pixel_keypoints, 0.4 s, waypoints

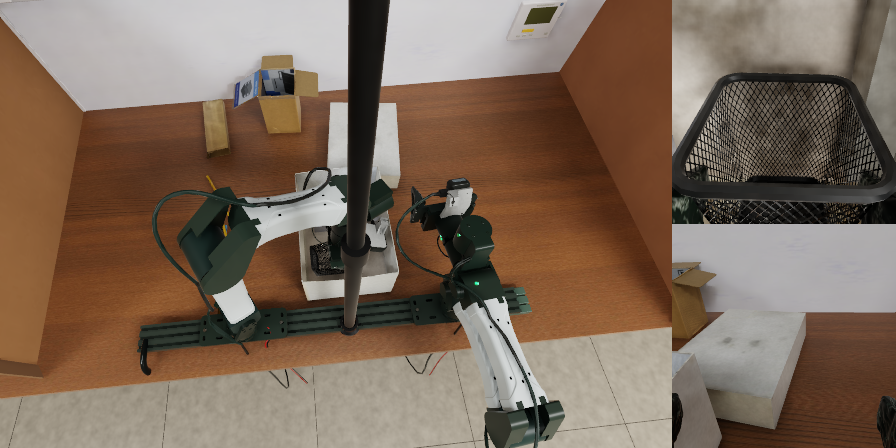R 224 -81 827, -21 -83 52, 98 -16 13, 93. L 13 67 858, -3 45 89, 12 89 -45, 73. Camera 890, -2 -46 -89

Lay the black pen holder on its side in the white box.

R616513500 L506519526504566532502537511
